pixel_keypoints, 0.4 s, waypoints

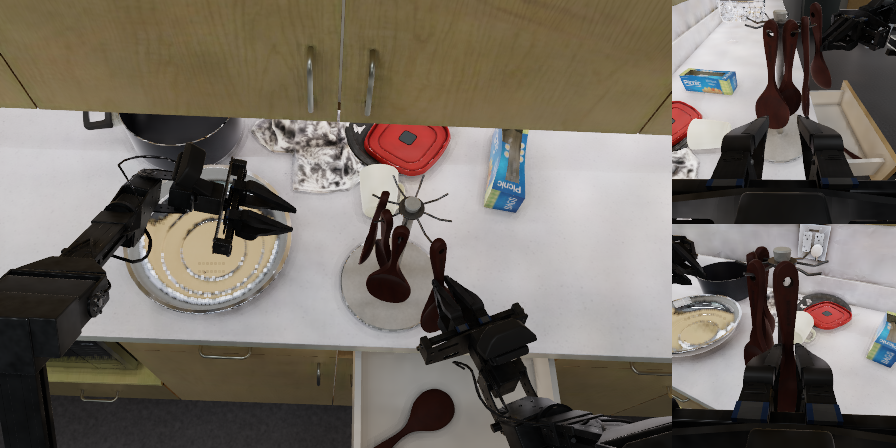R 156 88 841, -33 -73 60, 94 -30 16, 11. L -76 -9 882, 97 18 16, -9 87 -48, 29. Camera 1021, 2 -47 -88

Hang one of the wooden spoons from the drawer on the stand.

R640691504597588505609582502 L373469500449510501453473499
